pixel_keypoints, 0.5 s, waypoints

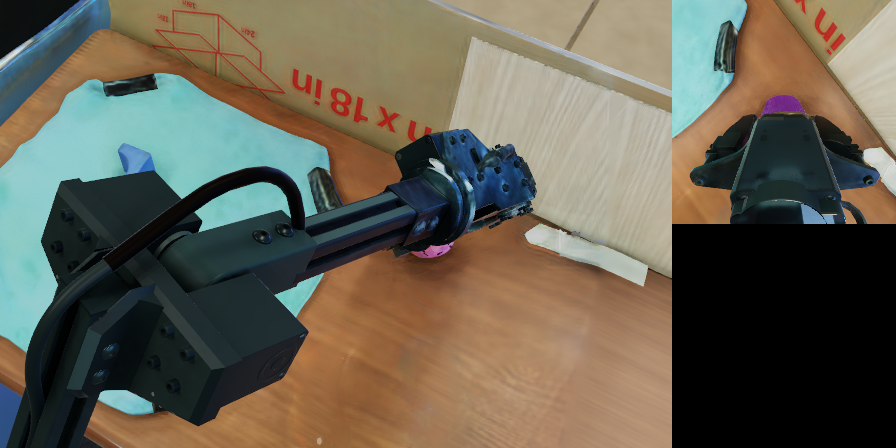R 74 3 693, -17 16 97, 92 -33 21, 50. Camera 608, 0 -55 -83

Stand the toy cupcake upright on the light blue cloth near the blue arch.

R567329474514473469587429467
